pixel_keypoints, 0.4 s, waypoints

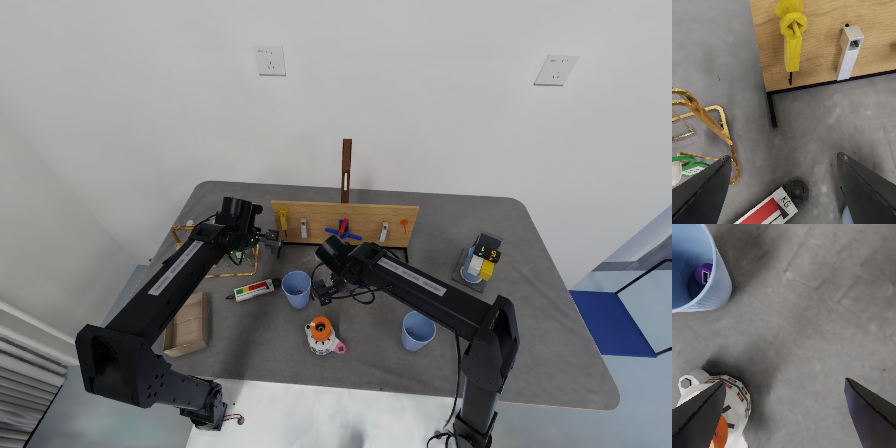R 11 176 773, -14 41 90, 91 -31 28, 72. L -207 41 807, 13 5 99, 98 17 -14, 64. Camera 845, 1 -67 -75

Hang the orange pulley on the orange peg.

R482611463466661434501631450 L407521499442526498411517500
